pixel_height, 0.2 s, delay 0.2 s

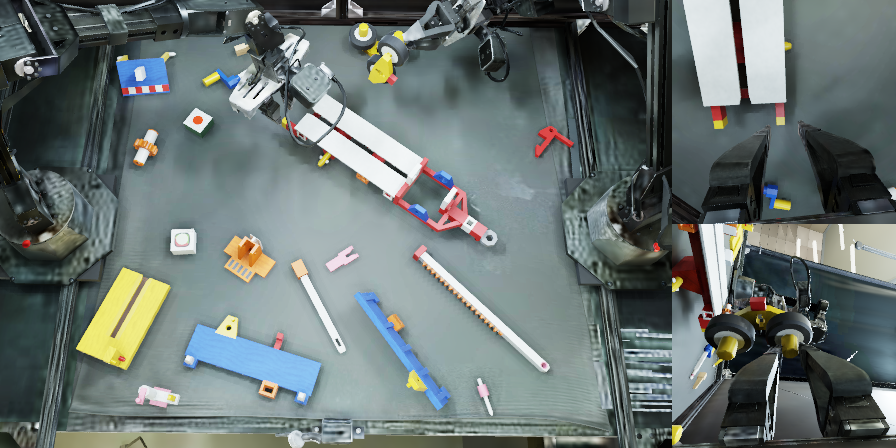R 116 834 628, -79 -9 -60, 22 -96 -15, 15. L -86 912 546, 17 97 -15, -59 -2 -81, 26. Camera 993, 0 93 35, 100 0 0

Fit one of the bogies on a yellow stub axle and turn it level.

R408045152502497500485 L282111080500500500499
